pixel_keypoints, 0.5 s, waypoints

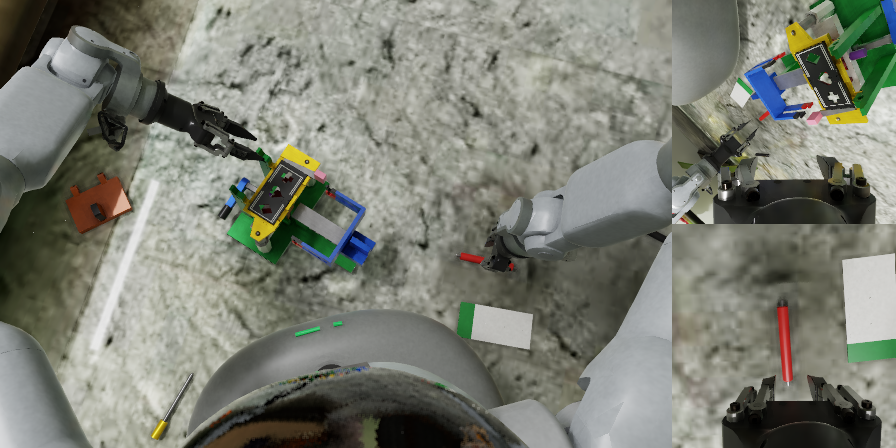R 296 61 1191, -8 20 98, -28 94 -21, 35. L -138 -130 1017, 79 30 53, -28 -60 75, 66. Camera 1261, 0 -24 -97

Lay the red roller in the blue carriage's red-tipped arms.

R671533537656533532652567533 L353344501415368499423404503
